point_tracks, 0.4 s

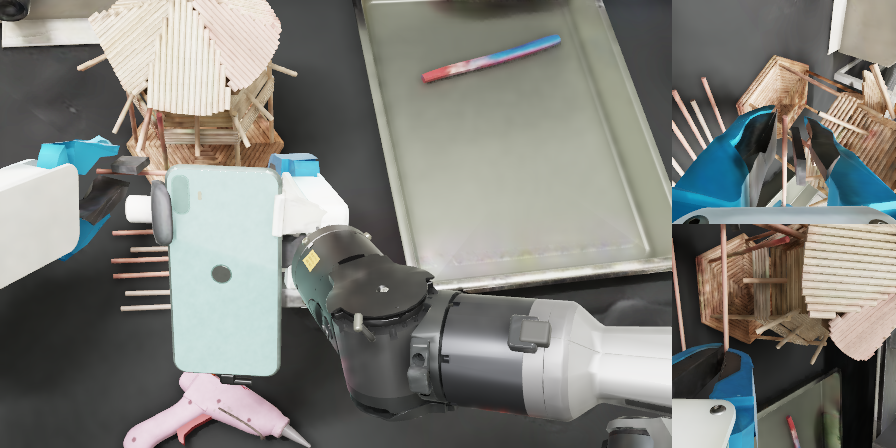R -50 -40 667, -29 -38 87, 6 -92 -38, 3. L -192 -46 657, 20 -35 92, 6 -93 -36, 3. Camera 697, 11 -41 -90
0: (316.9, 231.6, 0.562)
1: (280.0, 190.8, 0.671)
2: (280.8, 166.6, 0.662)
10: (42.3, 218.4, 0.547)
11: (118.1, 160.0, 0.653)
12: (119.4, 184.6, 0.661)

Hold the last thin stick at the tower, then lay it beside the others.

0: (314.9, 231.5, 0.563)
1: (279.2, 196.2, 0.674)
2: (280.0, 159.7, 0.661)
10: (43.6, 217.8, 0.546)
11: (119.1, 160.5, 0.652)
12: (120.5, 182.2, 0.659)
